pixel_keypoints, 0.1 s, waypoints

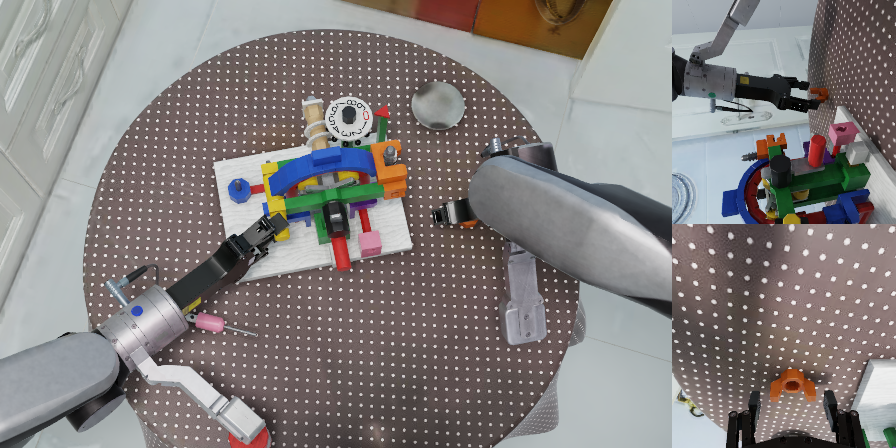R 162 -15 1096, -5 6 100, -98 18 -6, 60. L -66 6 1004, 75 -58 34, -15 34 93, 16. Camera 1075, 0 -32 -95

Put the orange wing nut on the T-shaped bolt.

R657470508669473508600491507 L350608500438514493440504507
